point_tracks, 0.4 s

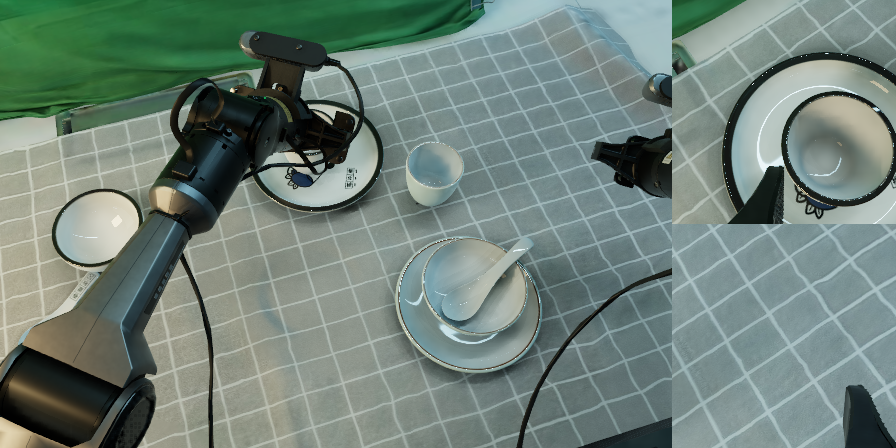R 353 -71 761, 7 -15 99, 96 27 -2, 26. L -40 -120 768, 22 -16 96, 94 29 -16, 90. Camera 766, 0 -48 -88
0: (684.1, 170.6, 0.642)
1: (617.4, 158.2, 0.761)
2: (655.8, 169.0, 0.760)
10: (270.1, 124.4, 0.653)
11: (345.8, 135.2, 0.759)
12: (259.4, 110.7, 0.777)

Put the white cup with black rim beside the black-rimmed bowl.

0: (684.1, 170.6, 0.643)
1: (617.4, 158.1, 0.761)
2: (655.7, 168.9, 0.761)
10: (269.9, 127.4, 0.671)
11: (346.5, 137.6, 0.777)
12: (254.4, 114.0, 0.796)
